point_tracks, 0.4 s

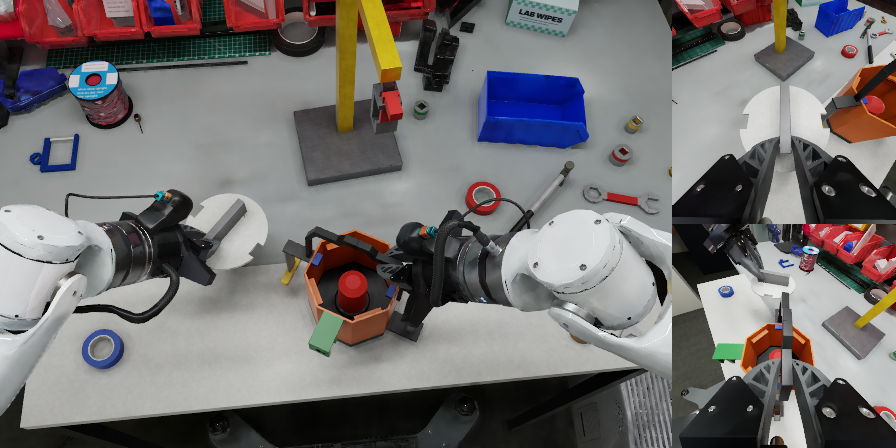R 63 50 754, -57 3 82, 45 -82 35, 9. L -177 27 819, 35 -7 93, 81 52 -27, 12. Camera 899, 0 -44 -90
0: (453.8, 265.5, 0.656)
1: (380.2, 272.3, 0.749)
2: (389.7, 253.4, 0.759)
10: (154.1, 252.8, 0.707)
11: (217.9, 249.3, 0.815)
12: (200.7, 237.2, 0.824)

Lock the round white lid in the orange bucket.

0: (453.8, 265.3, 0.656)
1: (381.7, 269.2, 0.751)
2: (388.2, 256.1, 0.758)
10: (154.8, 282.2, 0.670)
11: (224.5, 278.2, 0.775)
12: (215.2, 267.9, 0.781)
